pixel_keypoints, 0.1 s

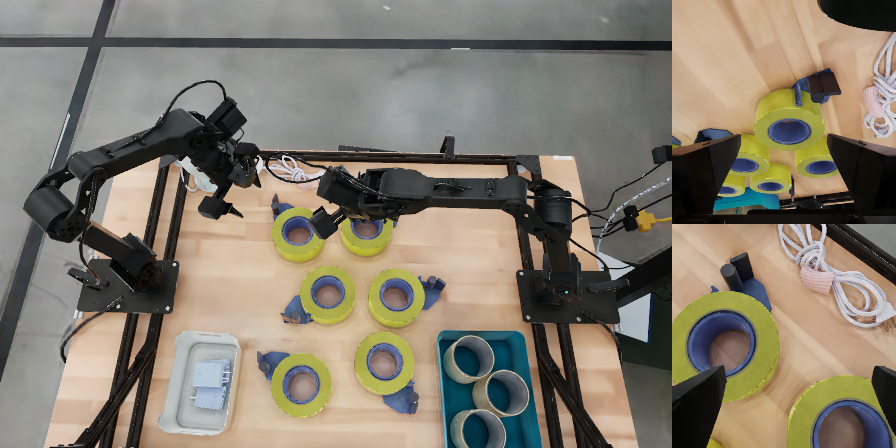R 1 -43 986, -39 -5 92, 75 -60 29, 79. L -197 -56 1013, 40 53 75, 41 -83 37, 79. Camera 1040, 0 -42 -91

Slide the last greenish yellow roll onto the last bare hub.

R525469495482490494518448496 L378408488422431491399489488
